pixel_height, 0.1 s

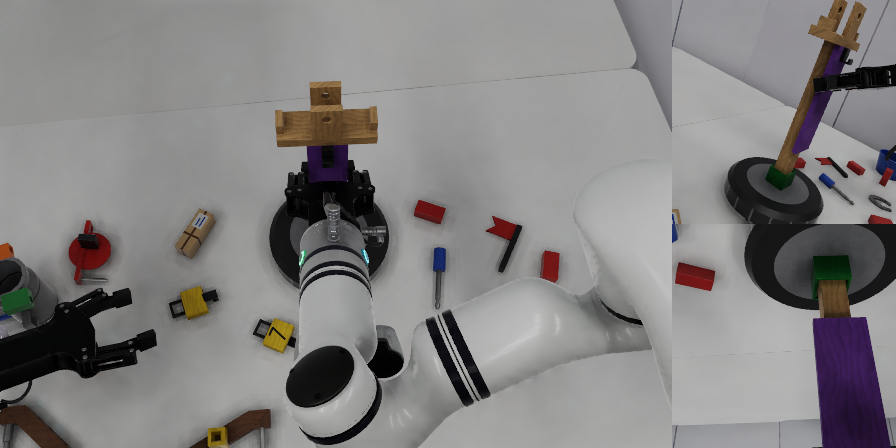R -8 588 367, -4 50 86, -100 -1 -4, 42. L -217 646 225, 83 31 46, 55 -33 -77, 64. Camera 799, 0 89 46, 100 0 0

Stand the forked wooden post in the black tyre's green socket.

R329187186500500500488
